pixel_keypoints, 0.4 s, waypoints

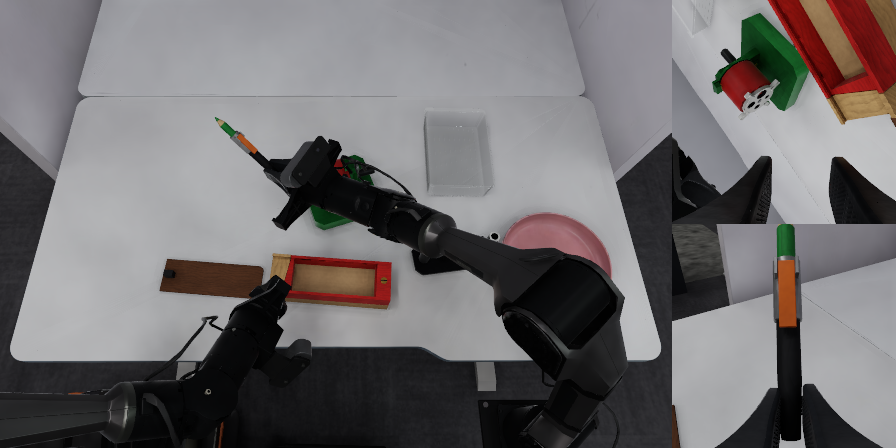R -100 -87 756, -80 -33 49, 52 -79 31, 11. L -99 104 717, 22 -46 86, -58 65 50, 31. Camera 876, 0 -41 -91

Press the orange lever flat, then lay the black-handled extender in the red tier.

R504433503456405538463390527 L405680500429614498444588502
